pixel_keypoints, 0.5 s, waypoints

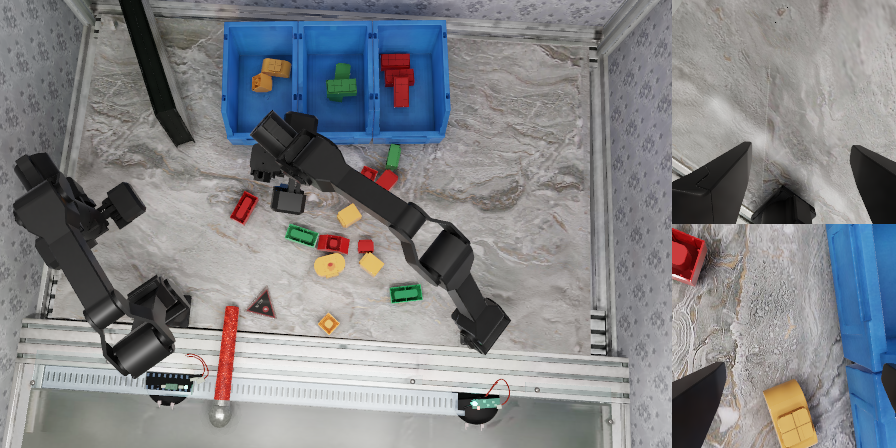R -95 -119 1175, -26 -10 96, 16 -99 -6, 80. L -423 16 1091, -1 17 98, 81 -57 11, 52. Camera 1223, 0 -20 -98

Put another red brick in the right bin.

R412458511392502500418433520 L246496500288497500257529500
